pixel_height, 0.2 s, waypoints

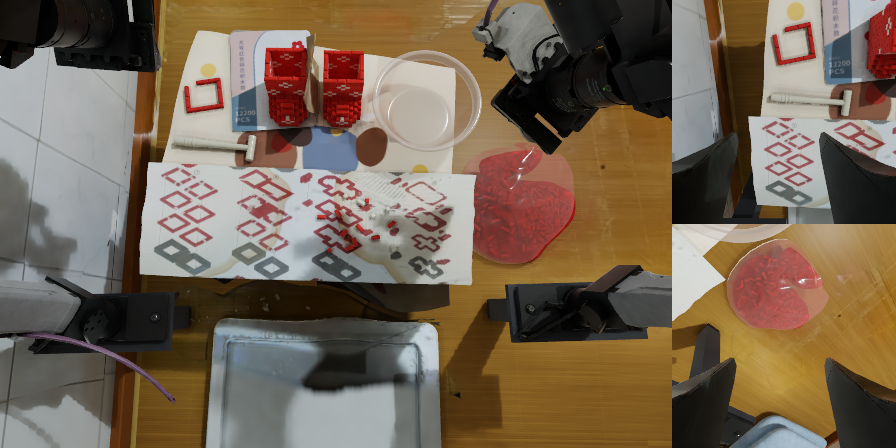R 284 517 255, -6 93 37, 62 -26 74, 67. L -261 465 311, -4 83 56, 100 7 -4, 62. Camera 724, 0 98 19, 100 0 0

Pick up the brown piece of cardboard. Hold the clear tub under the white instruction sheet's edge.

R496126167497466483494 L182038250508496501493
